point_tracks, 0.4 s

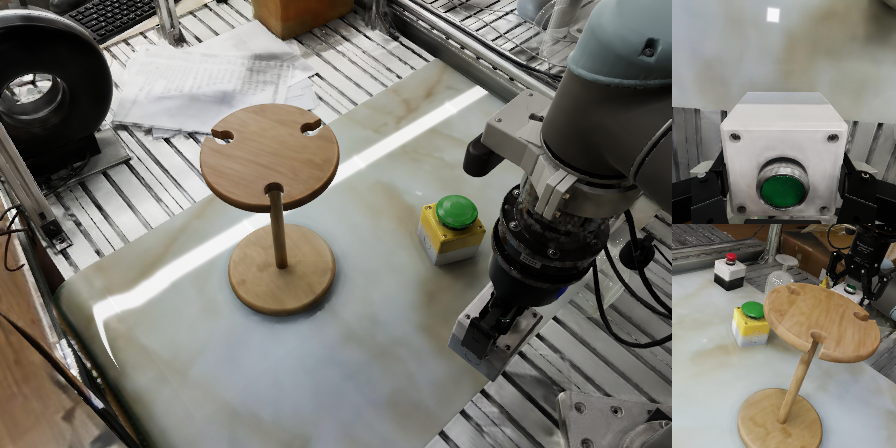R 183 119 648, -1 60 80, 68 -58 45, 70. Camera 718, 2 -60 -80
0: (527.3, 272.1, 0.552)
1: (474.7, 355.9, 0.628)
2: (519.1, 303.2, 0.668)

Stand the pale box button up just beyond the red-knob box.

0: (542.5, 123.2, 0.640)
1: (502.3, 202.7, 0.725)
2: (525.4, 182.0, 0.747)
